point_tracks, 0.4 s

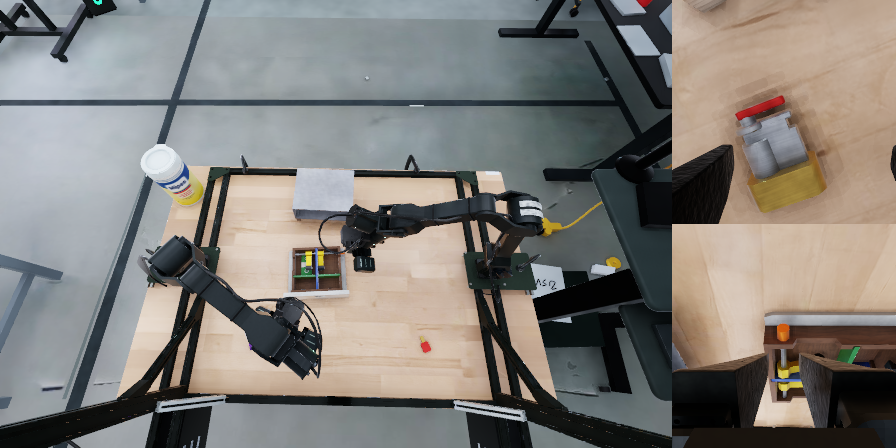R 45 74 892, -49 36 80, 4 92 -39, 24. L -128 295 802, 5 25 97, 91 38 -15, 63. Camera 920, 0 -40 -92
0: (373.0, 235.0, 0.797)
1: (349.9, 241.1, 0.901)
2: (350.7, 254.3, 0.884)
10: (280.2, 334.6, 0.686)
11: (303.7, 335.8, 0.796)
12: (277.3, 322.8, 0.808)

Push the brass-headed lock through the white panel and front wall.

0: (373.0, 235.1, 0.797)
1: (349.9, 241.0, 0.901)
2: (350.7, 254.4, 0.883)
10: (276.3, 345.2, 0.686)
11: (300.9, 339.8, 0.800)
12: (272.2, 332.4, 0.806)
